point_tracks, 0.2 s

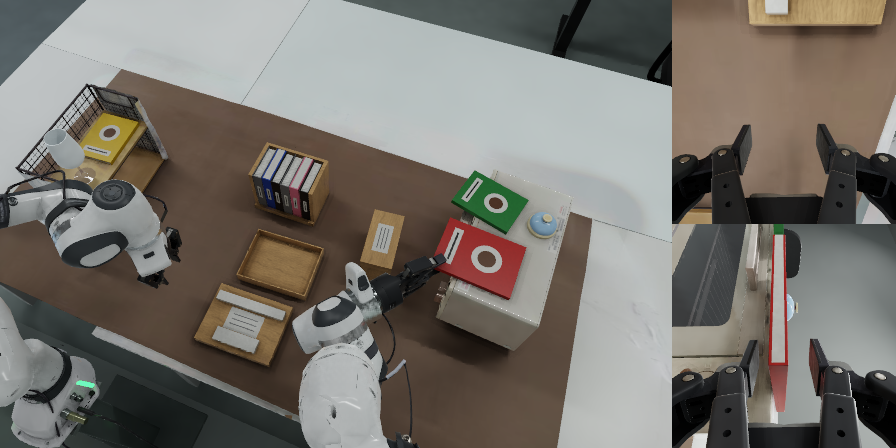R 226 88 1075, 87 -43 23, -1 -50 -87, 41. L -399 111 1170, -1 48 88, -33 83 -45, 59. Camera 1189, 0 -50 -87
0: (392.4, 288.8, 1.047)
1: (436.3, 269.6, 1.101)
2: (441.0, 257.9, 1.048)
10: (153.8, 248.7, 1.065)
11: (161.6, 284.9, 1.152)
12: (177.5, 256.1, 1.188)

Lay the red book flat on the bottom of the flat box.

0: (392.7, 288.1, 1.050)
1: (436.2, 269.3, 1.105)
2: (441.2, 257.5, 1.052)
10: (166.0, 264.7, 1.080)
11: (172.9, 300.4, 1.166)
12: (188.6, 271.6, 1.203)
